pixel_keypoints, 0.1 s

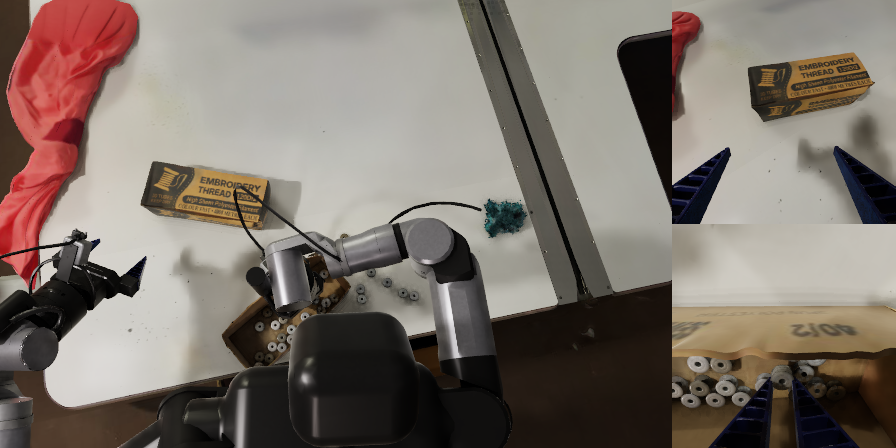R -72 184 1178, 0 29 96, 74 -64 20, 20. L -437 55 1025, 27 -55 79, 94 33 -9, 103. Camera 1221, 1 -29 -96

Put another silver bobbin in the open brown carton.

R466606502461630501478607503
